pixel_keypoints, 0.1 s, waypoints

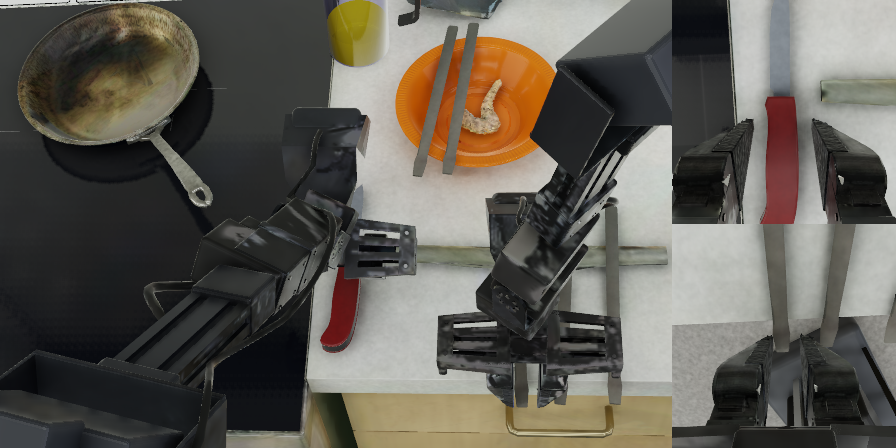R 167 152 892, 15 52 84, 98 1 -18, 20. L 12 39 967, 16 11 98, 99 2 -16, 41. Camera 854, -13 -53 -84

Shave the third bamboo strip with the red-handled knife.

R685657510663740509703743511 L491547509541565508483563507
